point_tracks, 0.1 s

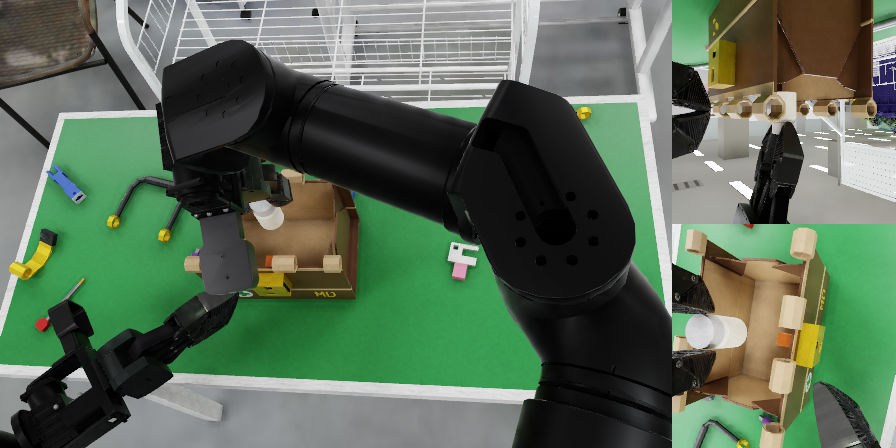R -94 -28 798, 13 16 98, -98 18 10, 31. L -129 89 782, 81 -58 11, -16 -39 -91, 0. Camera 915, -16 -41 -90
0: (234.4, 180.5, 0.681)
1: (281.4, 198.5, 0.796)
2: (242.3, 206.0, 0.801)
10: (150.9, 353.6, 0.768)
11: (229.7, 293.2, 0.772)
12: (234.7, 297.8, 0.791)

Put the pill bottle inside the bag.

0: (244.1, 194.4, 0.713)
1: (276.6, 212.0, 0.829)
2: (261.9, 214.8, 0.831)
10: (150.8, 353.5, 0.768)
11: (229.6, 293.0, 0.773)
12: (234.5, 297.7, 0.791)
